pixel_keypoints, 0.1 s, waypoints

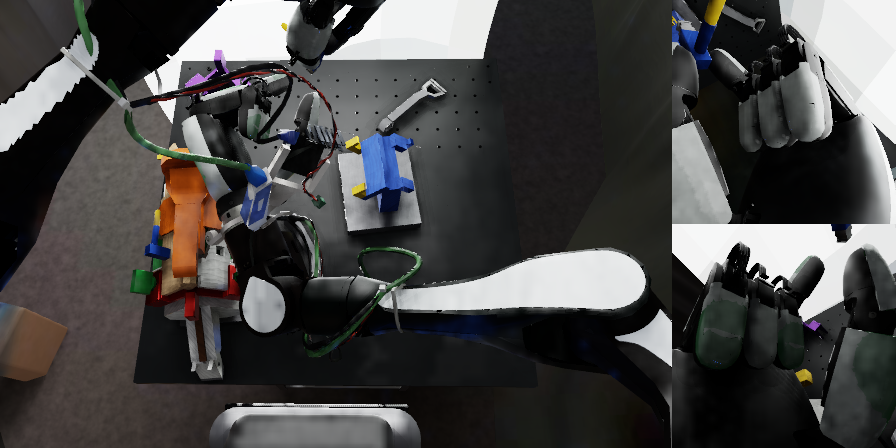R -43 -148 614, 53 -63 57, 77 64 -1, 18, tips 40 93 67, 43 53 75, 23 76 1, 39 72 -12, 53 71 -25. L -19 -184 593, 11 69 71, 62 -61 50, 11, tips 34 -91 74, 36 -58 79, 15 -76 10, 30 -76 -4, 44 -76 -15. Camera 700, -3 -39 -92

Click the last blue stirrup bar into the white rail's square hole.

R434395531467299547500329547t500500500i500501500 L471096426490225441476237451t500499500i500501501
